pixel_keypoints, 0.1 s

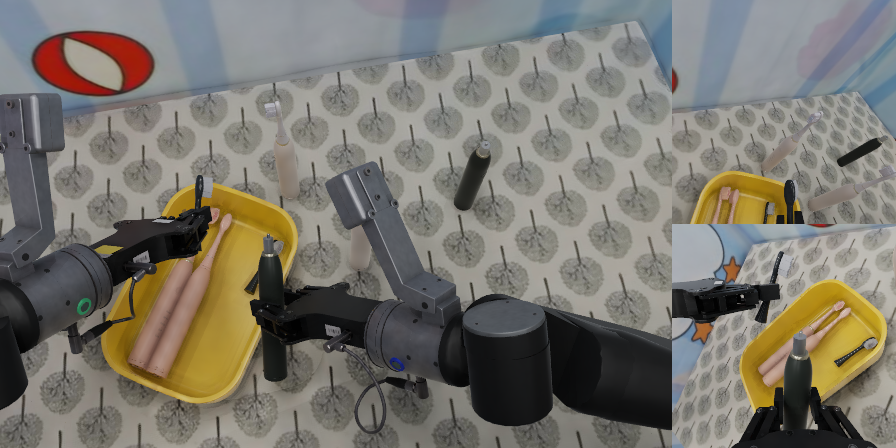R -60 78 705, -73 -7 68, 67 -27 69, 24. L -137 -6 703, 48 -33 81, 87 5 -49, 9. Camera 837, 0 -38 -93

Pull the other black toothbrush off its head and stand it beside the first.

R567677508466635520481623496 L280580509376522517360520510
